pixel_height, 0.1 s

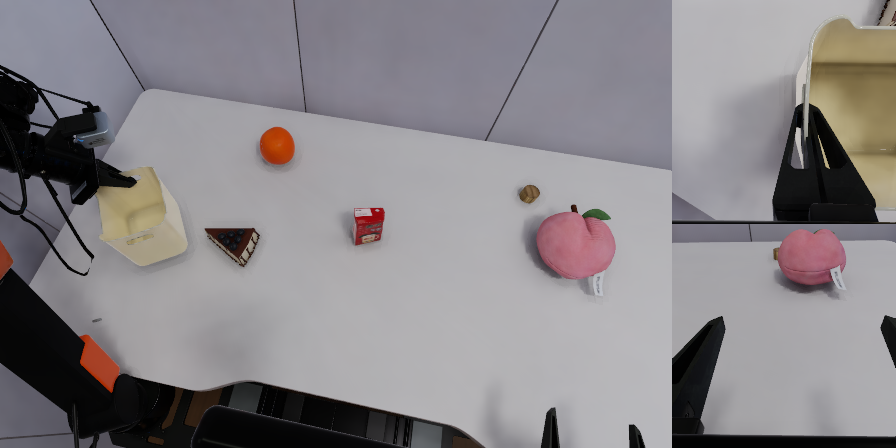R 326 553 -9, 21 2 98, 98 0 -21, 94. L -348 548 355, 53 82 21, 37 0 -93, 2. Camera 668, 0 89 45, 100 0 0

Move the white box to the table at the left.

L128174118501502499498
